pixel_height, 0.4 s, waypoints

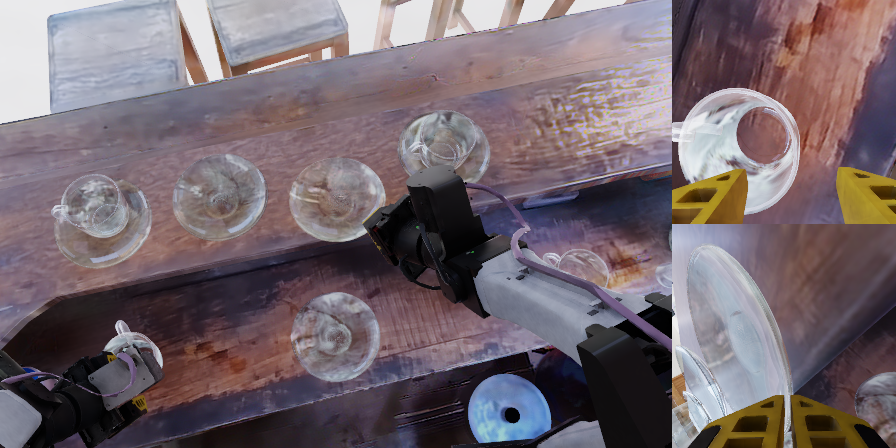R 55 763 292, -50 74 45, 50 68 -54, 3. L -299 842 82, 25 91 34, 57 15 -81, 46. Camera 940, 0 93 36, 100 0 0

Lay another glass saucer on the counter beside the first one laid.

R371203188511513504497 L127386098500500500501
